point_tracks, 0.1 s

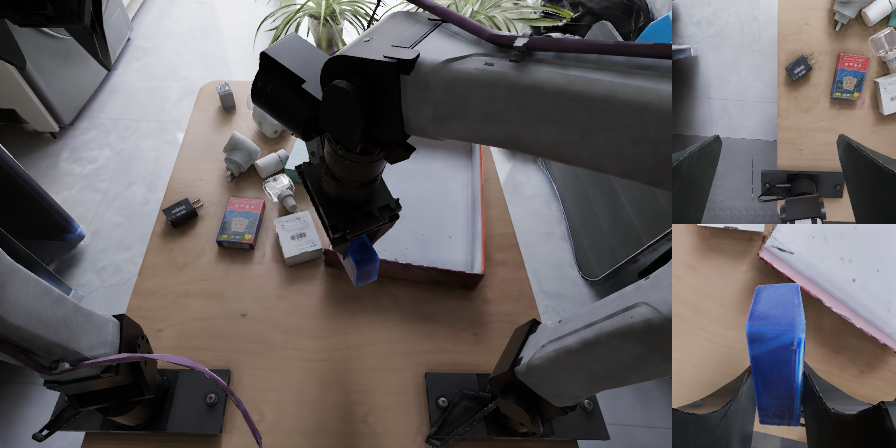R 20 22 490, -8 37 93, 91 -35 22, 29. L -289 -178 420, -1 11 99, 100 0 1, 87. Camera 547, 0 -58 -82
0: (367.6, 200.9, 0.379)
1: (334.0, 249.7, 0.485)
2: (370.4, 235.2, 0.495)
10: (-47.4, -32.5, 0.301)
11: (111.6, 53.7, 0.421)
12: (8.5, 53.2, 0.419)

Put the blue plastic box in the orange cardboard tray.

0: (406.9, 145.9, 0.409)
1: (376.9, 198.5, 0.518)
2: (390.9, 194.1, 0.522)
10: (-47.5, -32.6, 0.301)
11: (111.6, 53.6, 0.421)
12: (8.5, 53.1, 0.419)
